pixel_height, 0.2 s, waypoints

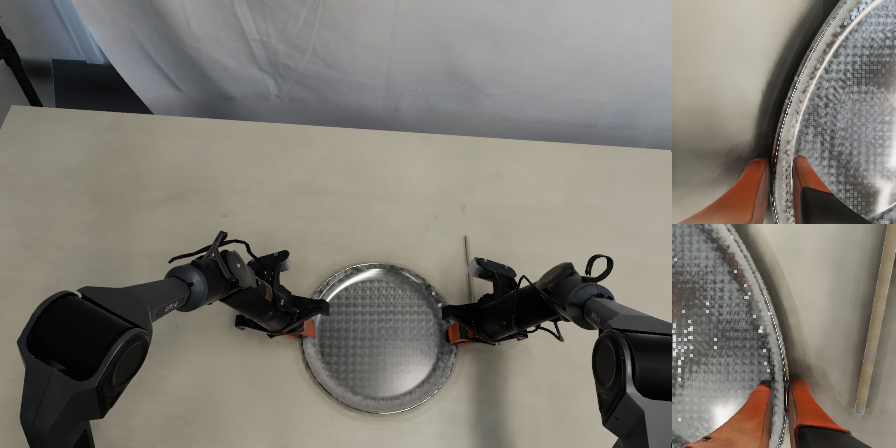R 223 891 304, -50 87 1, 86 50 -2, 9. L -31 892 312, 49 87 -4, 87 -49 -2, 11. Camera 911, 2 87 50, 100 -3 0

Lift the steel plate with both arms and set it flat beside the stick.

R459331038498502500495 L303326037500500500495
